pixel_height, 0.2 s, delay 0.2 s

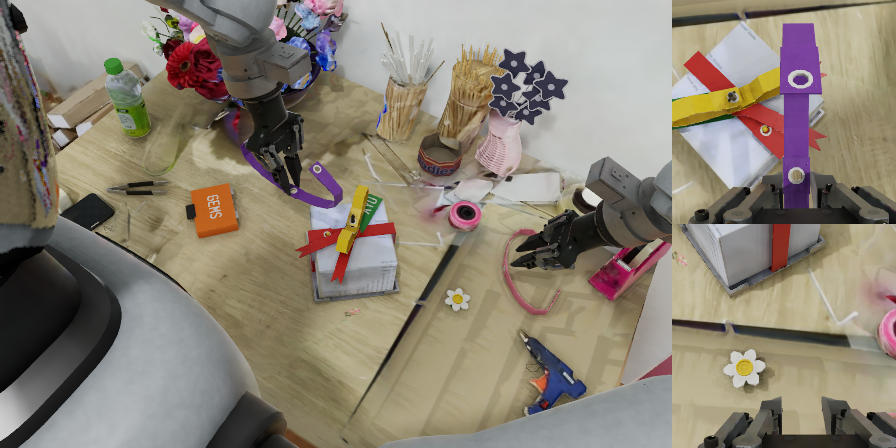R 295 708 453, -42 87 27, 45 -5 89, 28. L -68 619 525, 19 97 -15, -61 -1 -79, 19. Camera 848, 0 81 59, 100 0 0

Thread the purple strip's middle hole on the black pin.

R528263128499490499501 L310189223500512499493
